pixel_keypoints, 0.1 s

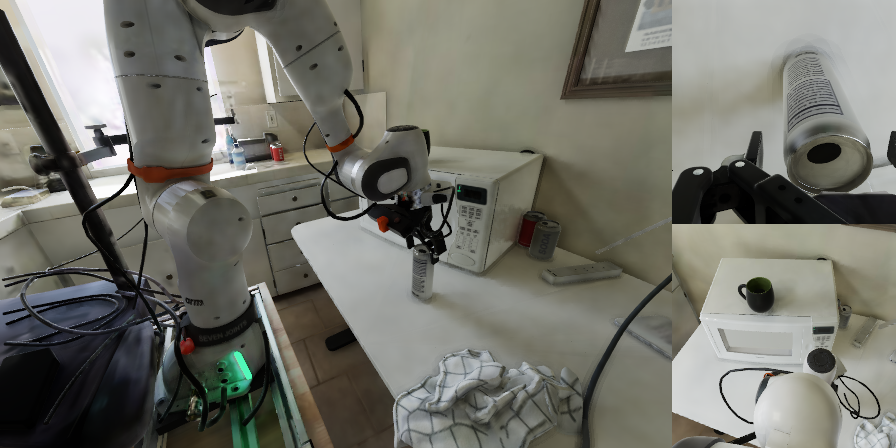R 236 83 719, 30 81 50, -43 -35 83, 88. Camera 537, -9 -90 -42

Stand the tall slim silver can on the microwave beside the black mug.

R579491499599559504573534495
